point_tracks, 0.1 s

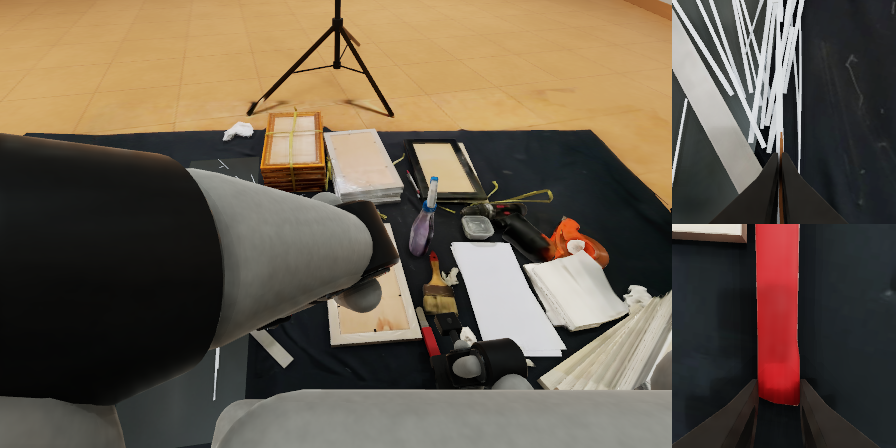R 232 321 708, -6 47 88, 99 -9 11, 25. L -185 183 777, -19 17 97, 96 -19 22, 2. Base. Camera 749, 1 -70 -71
0: (467.6, 369.1, 0.603)
1: (434.7, 375.6, 0.706)
2: (454.9, 372.7, 0.711)
10: (254.5, 305.7, 0.661)
11: (261.7, 300.9, 0.779)
12: (252.1, 303.2, 0.774)
base: (0.000, 0.000, 0.000)

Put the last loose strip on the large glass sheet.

0: (467.6, 369.2, 0.603)
1: (436.2, 375.5, 0.706)
2: (453.2, 373.1, 0.711)
10: (255.0, 305.6, 0.660)
11: (262.1, 301.0, 0.779)
12: (253.5, 303.1, 0.774)
